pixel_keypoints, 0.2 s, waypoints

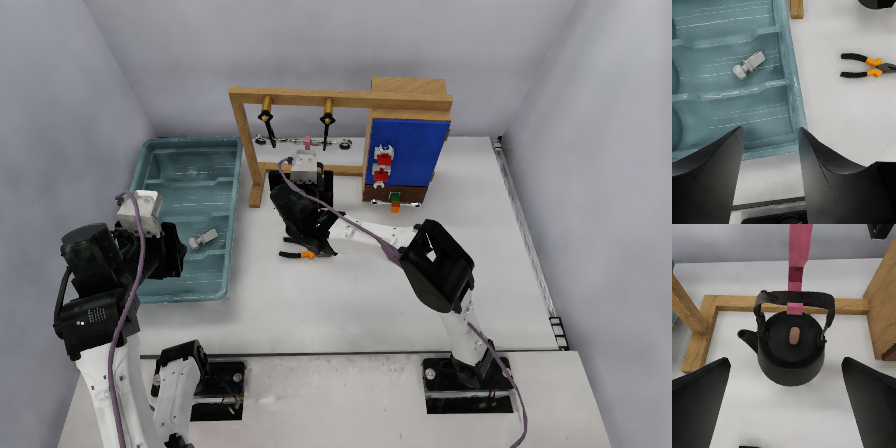R -79 -100 955, -1 -71 70, 100 0 2, 92. L -317 45 733, 8 -46 88, 100 8 -4, 46. Camera 942, 1 -53 -85

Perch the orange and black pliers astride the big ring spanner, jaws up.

R475503490443476502488453508 L302591499353537499317533500
